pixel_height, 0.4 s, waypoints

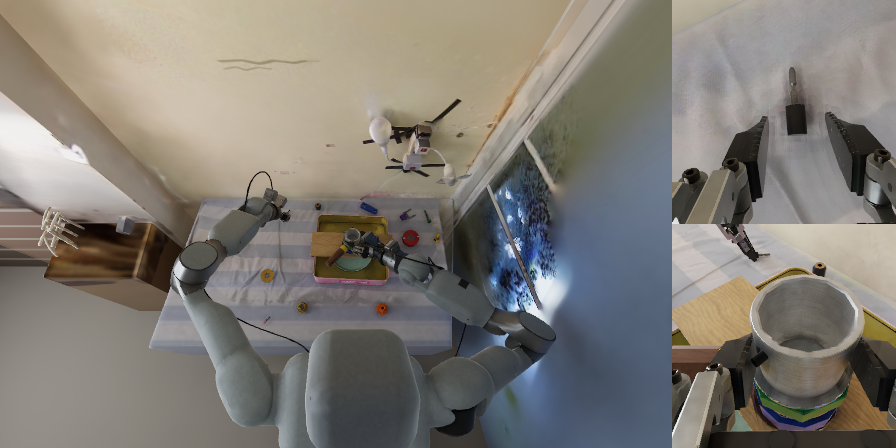R 45 1142 488, -60 53 60, 70 0 71, 56. L -243 1275 648, 15 92 36, 92 1 -39, 37. Camera 1293, -1 90 43, 100 1 0

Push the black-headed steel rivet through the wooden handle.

R352238149499499500486 L285217016500500500499
